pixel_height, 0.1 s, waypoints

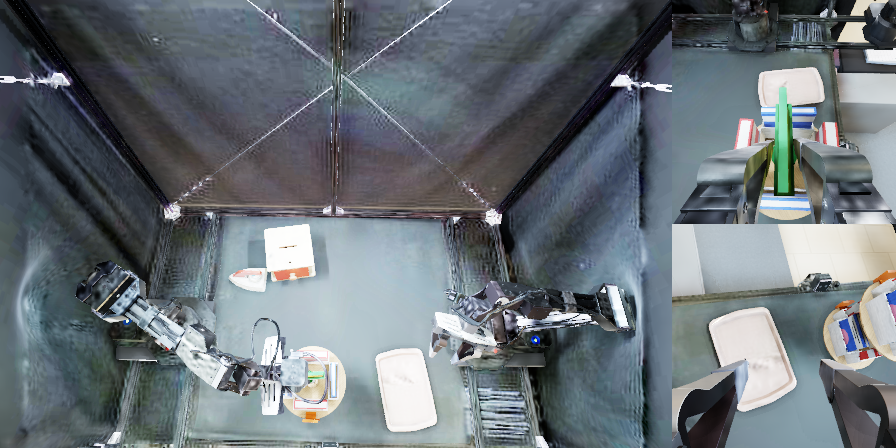R 271 938 118, -38 79 -48, -92 -30 24, 51. L -52 925 74, 68 73 3, 3 2 -100, 15. Camera 1256, 2 90 44, 100 -2 0

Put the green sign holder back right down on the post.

R444356318500500500501 L307376328498504497485
